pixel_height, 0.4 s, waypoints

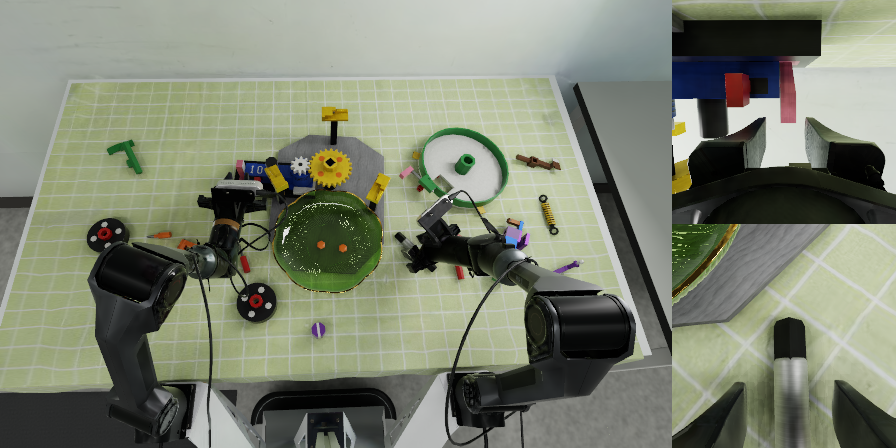R 204 839 323, -37 85 38, 74 3 67, 45. L -194 783 458, 3 24 97, -100 0 4, 30. Camera 868, 3 91 41, 100 -3 0

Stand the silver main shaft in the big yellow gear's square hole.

R410245016501499500502 L239179085500500500501
